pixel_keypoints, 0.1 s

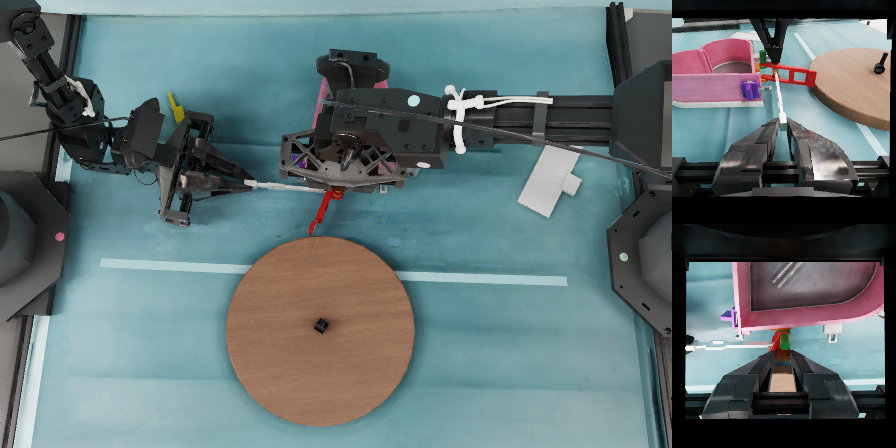R 4 -55 795, -5 24 97, 100 9 3, 17. L -125 -57 820, 97 22 14, -18 95 -26, 7. Camera 815, 4 -27 -96

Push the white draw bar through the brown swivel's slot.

R509390500495437500510439500 L325408502411449502414428500
